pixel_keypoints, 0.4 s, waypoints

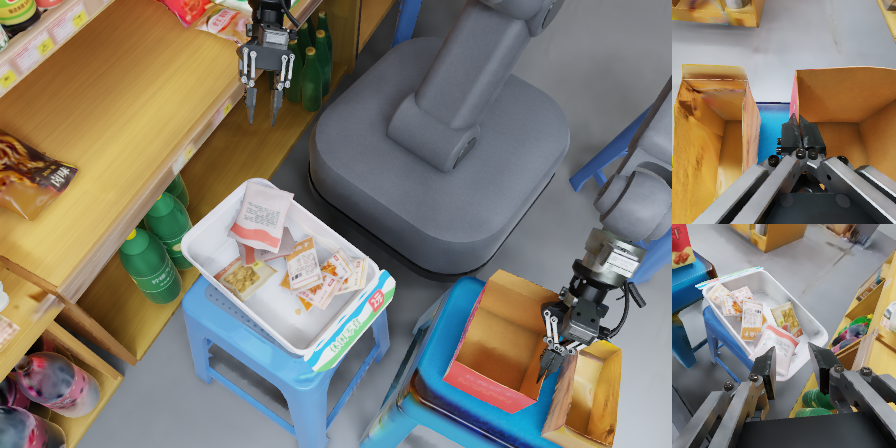R -124 -176 946, -9 98 19, -91 -1 -41, 36. L 312 238 868, -35 90 26, -89 -41 21, 2. Camera 960, 2 -48 -88

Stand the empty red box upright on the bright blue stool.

R425228520434340519399333520 L736633509683720513718746504
